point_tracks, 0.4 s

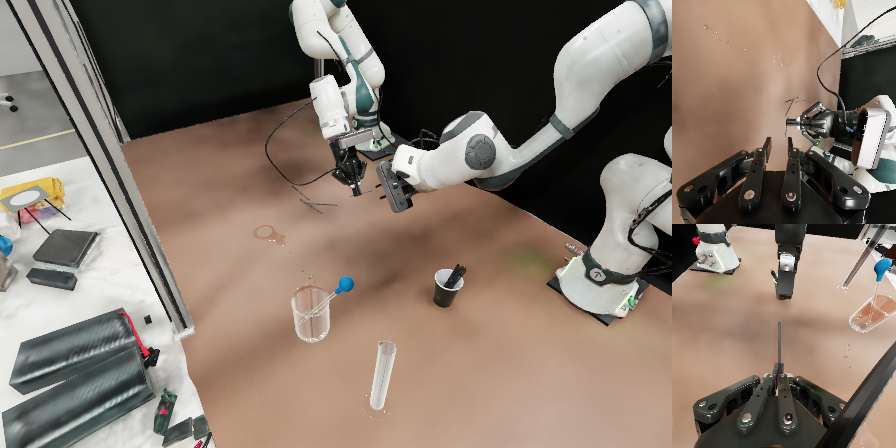R 65 -101 1082, 31 94 17, -78 35 -52, 3. L 130 -93 968, -41 12 90, -38 -93 -5, 30. Camera 789, 0 -76 -65
0: (345.0, 154.4, 1.062)
1: (359.5, 190.6, 1.088)
2: (354.0, 192.8, 1.076)
10: (408.5, 180.9, 0.860)
11: (379.3, 182.5, 0.967)
12: (385.9, 199.1, 0.969)

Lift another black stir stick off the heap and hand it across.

0: (346.7, 155.1, 1.058)
1: (362.3, 191.2, 1.078)
2: (357.1, 193.3, 1.069)
10: (406.8, 183.3, 0.868)
11: (377.7, 183.1, 0.974)
12: (383.8, 199.4, 0.978)
